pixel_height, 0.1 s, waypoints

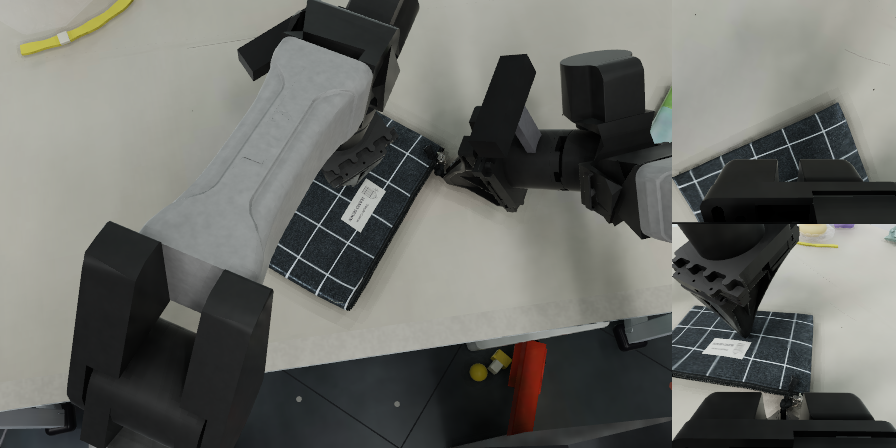R 132 675 287, -75 58 30, 38 0 93, 6. L 18 653 276, -9 98 19, 82 -4 57, 0. Camera 687, 0 95 33, 100 0 0

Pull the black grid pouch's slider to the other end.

R440212022500500500494 L351185020497500502500
